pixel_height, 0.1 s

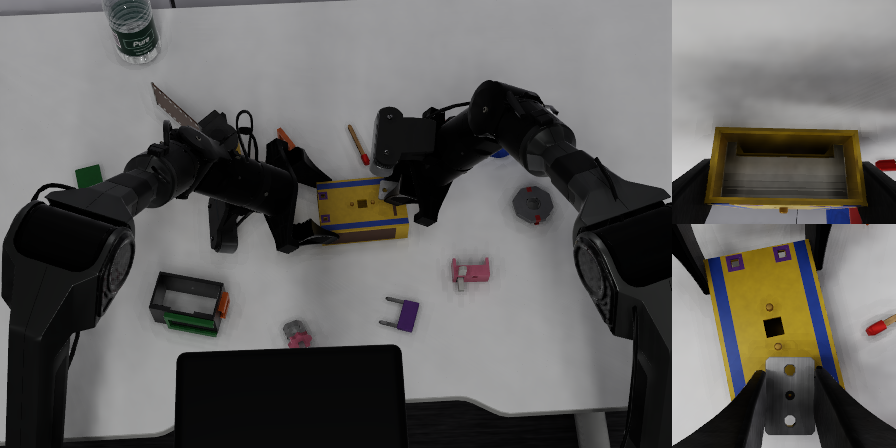R 73 1073 585, -49 87 7, 11 -2 99, 25. L -16 1116 576, 70 71 8, -11 0 99, 72. Camera 1144, 0 89 45, 100 0 0

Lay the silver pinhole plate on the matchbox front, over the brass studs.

R380191067499487499490 L323210029500500500488
